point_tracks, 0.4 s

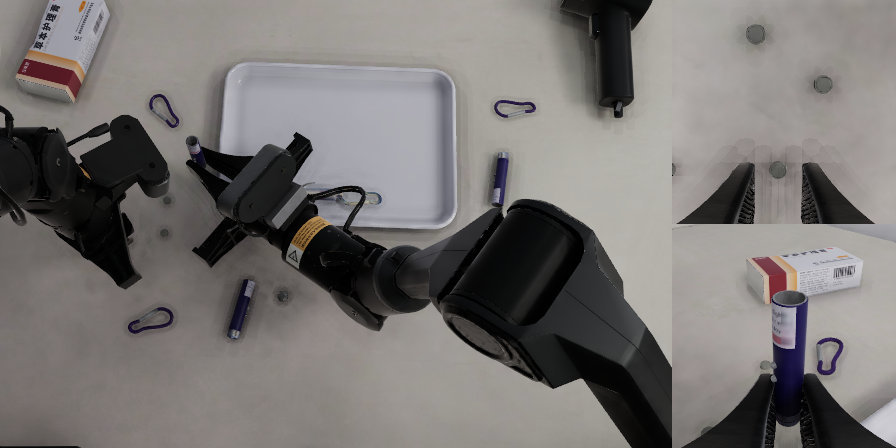R -137 -62 873, -78 -51 37, 62 -74 27, 12. L -229 7 867, 10 25 96, 56 78 -26, 20. Camera 856, 1 -33 -94
0: (291.9, 223.4, 0.829)
1: (194.8, 175.9, 0.869)
2: (214.8, 154.0, 0.878)
10: (66.7, 198.5, 0.752)
11: (124.4, 246.0, 0.862)
12: (105.2, 215.6, 0.873)

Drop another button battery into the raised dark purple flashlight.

0: (292.0, 223.6, 0.829)
1: (196.4, 174.1, 0.870)
2: (213.2, 155.8, 0.877)
10: (73.3, 206.1, 0.770)
11: (128.9, 252.9, 0.880)
12: (109.5, 222.3, 0.891)
